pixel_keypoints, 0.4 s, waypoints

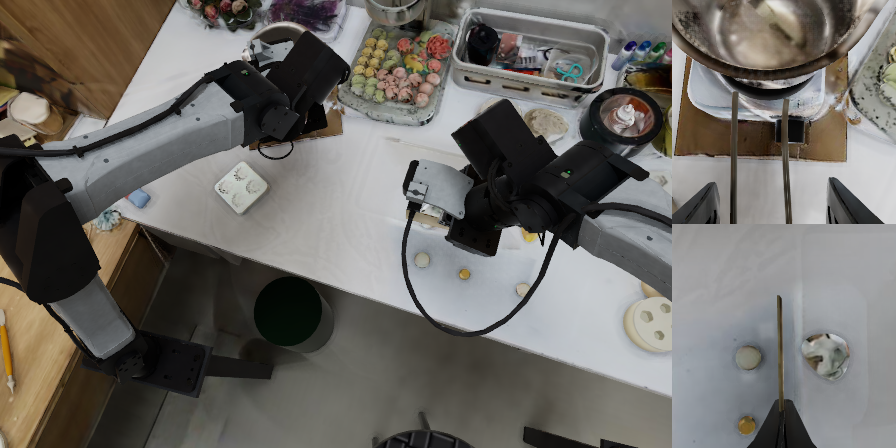R 154 -5 637, -27 15 95, 32 -92 24, 1. L -70 -182 732, -3 -29 96, 97 -23 -4, 53. Camera 742, -12 -33 -94

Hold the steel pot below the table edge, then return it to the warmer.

R662470500607503501611487499 L449340514476328512435342512
